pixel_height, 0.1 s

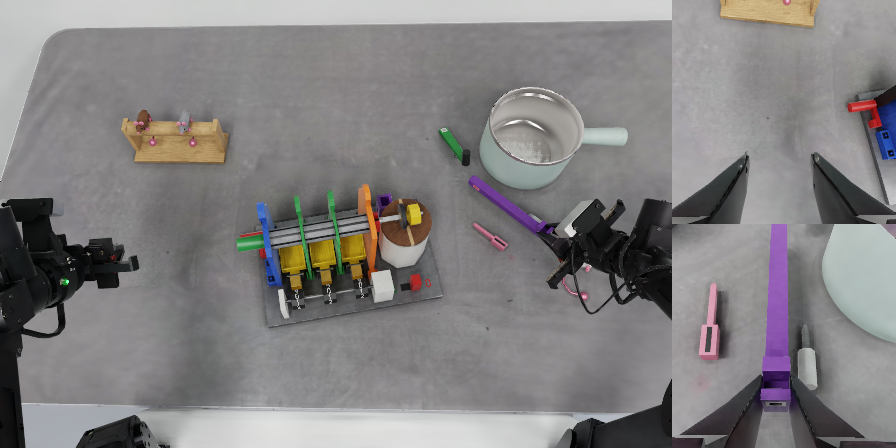R 321 819 351, -46 68 57, 71 -9 69, 14. L -325 652 259, 10 80 59, 99 -12 0, 33. Camera 866, -3 91 41, 100 3 0

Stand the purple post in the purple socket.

R543221065507484486486 L104253214500500500501
